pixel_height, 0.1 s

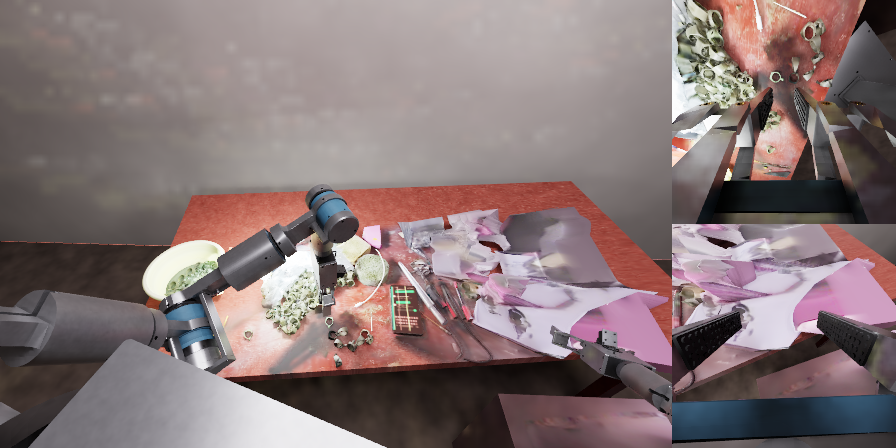R 598 751 395, 25 68 69, 94 -1 -33, 92. L -28 728 465, 0 100 0, 29 0 -96, 30. Base. Head 21 43. Camera 855, 0 68 73, 100 0 0

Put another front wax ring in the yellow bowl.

R574335104 L340313106500500500501 B500500500 E499500
